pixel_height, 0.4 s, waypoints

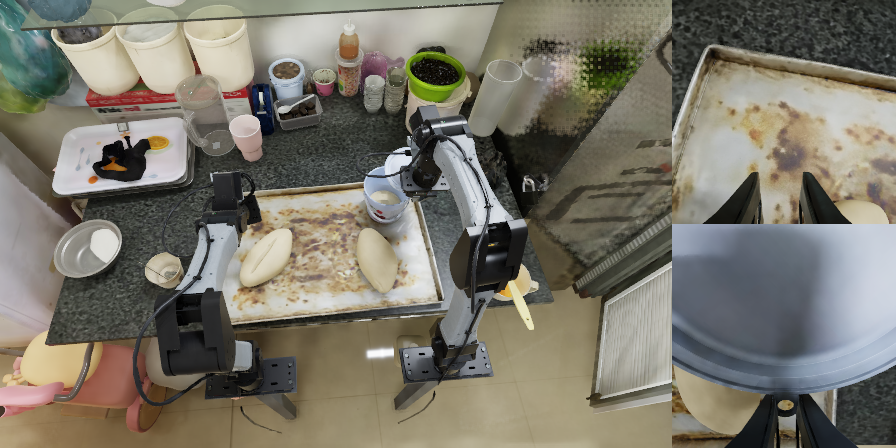R 183 772 538, -5 99 10, 100 5 6, 12. L -248 823 539, -12 75 65, 96 -7 26, 21. Camera 964, -1 86 51, 100 1 0

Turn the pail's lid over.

R389195185508435506488 L275200174547489444502
